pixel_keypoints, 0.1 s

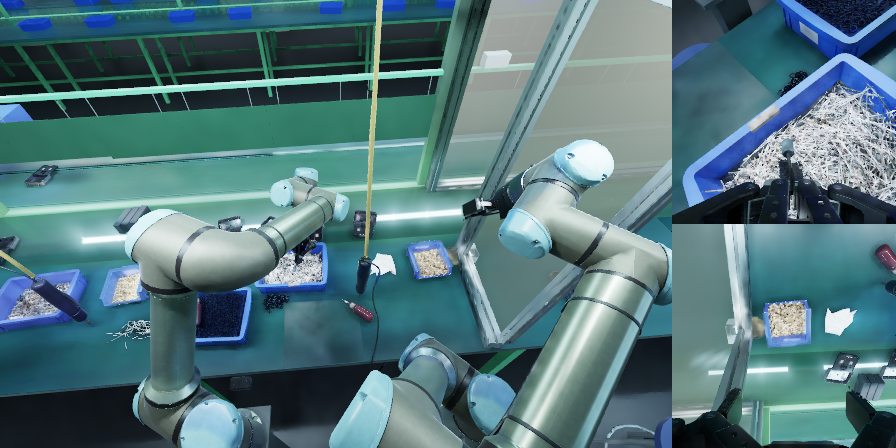R 370 -22 772, -5 23 97, -100 3 -5, 88. L -133 127 1086, -13 93 34, -79 -30 53, 5. Camera 999, -3 -66 -75

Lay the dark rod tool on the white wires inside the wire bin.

L461510533454558509457558517
